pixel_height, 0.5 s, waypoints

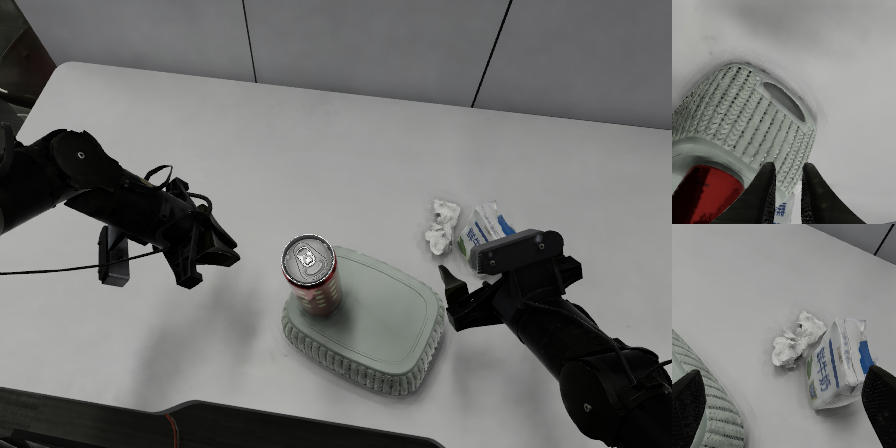R 170 538 249, -22 58 78, 92 -13 36, 84. L -136 564 273, 54 84 3, -28 15 95, 13. Camera 710, 0 87 48, 100 0 0

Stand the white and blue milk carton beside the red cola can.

R524233142457501500501 L226252146500500500499
